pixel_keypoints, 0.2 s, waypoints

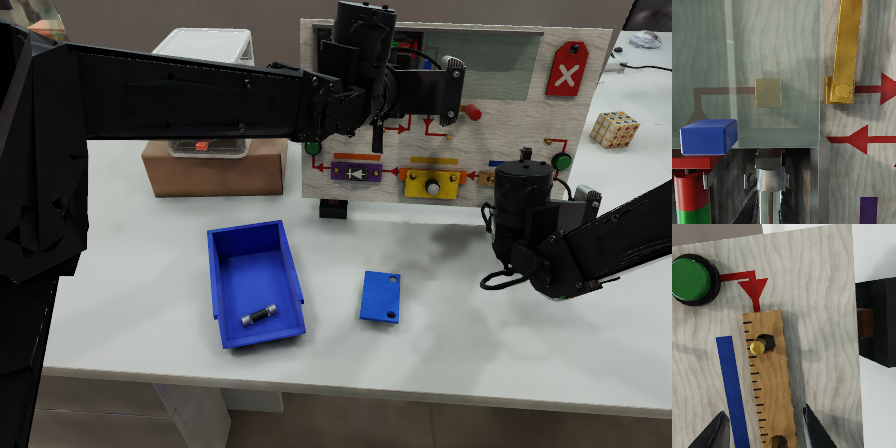R 274 -55 643, 33 -42 84, -2 89 45, 37. L 84 -204 593, 38 -41 83, -3 89 46, 11. Camera 483, 1 -74 -67

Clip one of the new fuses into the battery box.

R680495500681418498673473501 L523302516558295503559274511
